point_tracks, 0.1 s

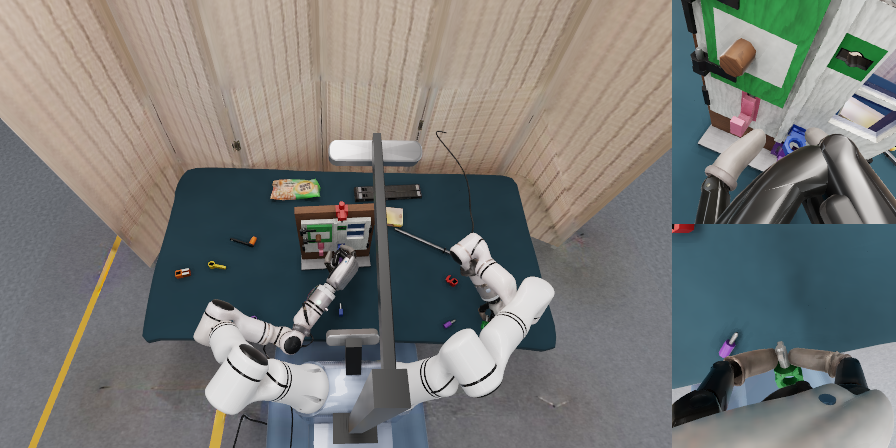R 479 305 1199, -26 53 81, 88 48 -3, 8, tips 15 97 111, 5 111 147, -8 78 94, -25 82 77, -43 76 77. L 0 84 1181, -19 -41 89, 90 -44 -2, 31, tips 19 94 118, 44 121 142, 34 75 79, 51 74 70, 61 80 51. Camera 1255, 0 -51 -86
0: (510.4, 306.5, 1.102)
1: (482.4, 317.4, 1.199)
2: (490.2, 321.7, 1.199)
3: (0.015, 0.097, 0.111)
4: (0.005, 0.111, 0.147)
5: (-0.008, 0.078, 0.094)
6: (-0.025, 0.082, 0.077)
7: (-0.043, 0.076, 0.077)
10: (343.8, 270.7, 1.074)
11: (343.4, 247.1, 1.181)
12: (328.7, 254.2, 1.182)
13: (0.019, 0.094, 0.118)
14: (0.044, 0.121, 0.142)
15: (0.034, 0.075, 0.079)
16: (0.051, 0.074, 0.070)
17: (0.061, 0.080, 0.051)

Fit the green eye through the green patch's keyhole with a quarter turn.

0: (506.7, 307.5, 1.088)
1: (477.3, 315.8, 1.188)
2: (482.3, 319.8, 1.188)
3: (0.015, 0.097, 0.112)
10: (346.4, 266.0, 1.063)
11: (348.8, 247.0, 1.176)
12: (332.5, 255.6, 1.178)
